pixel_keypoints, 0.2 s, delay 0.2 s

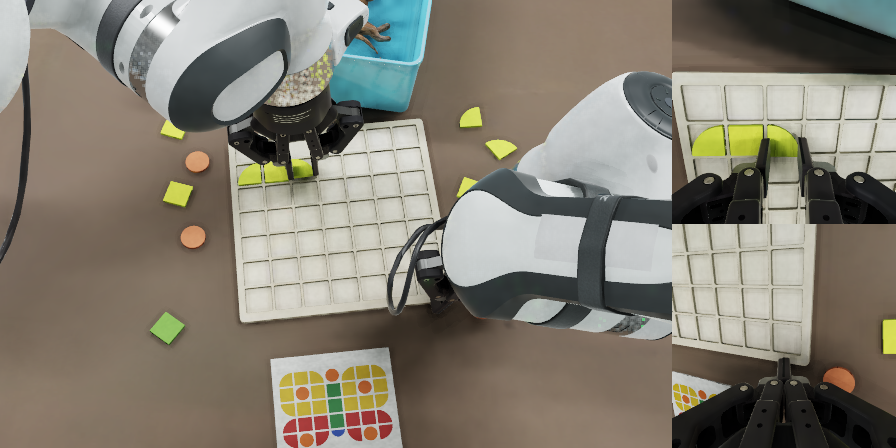R 103 75 908, -36 44 82, 93 7 37, 0. L -36 -62 974, 5 45 89, 99 -14 1, 23. Camera 860, 0 -46 -89

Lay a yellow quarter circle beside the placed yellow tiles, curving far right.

R661541511594618509607619508 L455308485476406486458410487
